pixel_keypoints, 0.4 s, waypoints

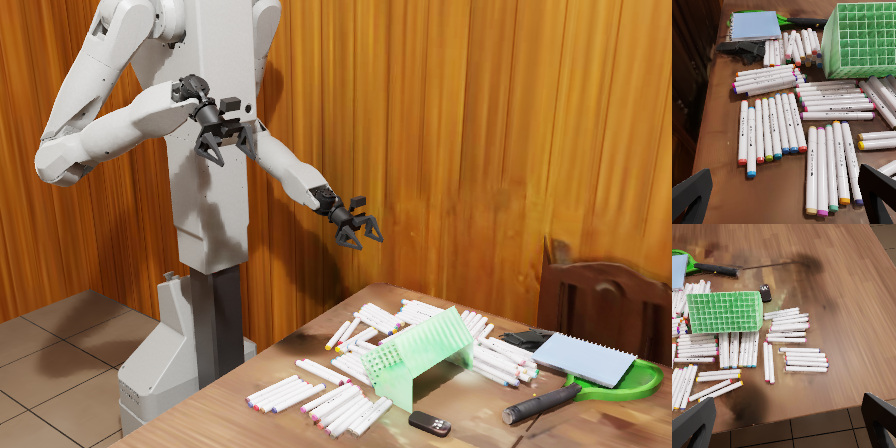R -231 -153 1582, 55 78 -30, -71 26 -65, 89. L 99 54 1991, 65 58 -50, -72 25 -65, 89. Base. Head 0 42. Camera 920, 0 -94 -34

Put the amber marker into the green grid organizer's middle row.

R376346500420395500382409500 L507492500 B520501490
